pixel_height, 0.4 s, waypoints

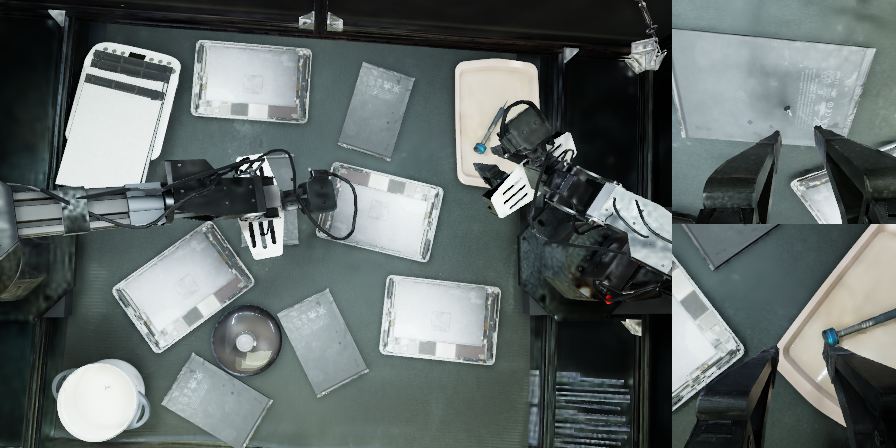R 286 747 156, -36 82 44, 77 0 64, 31. L -83 798 71, -1 100 -1, 19 0 -98, 24. Camera 840, 6 100 7, 100 -6 0

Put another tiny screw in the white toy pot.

R487159092500500500499 L263210025500499498501
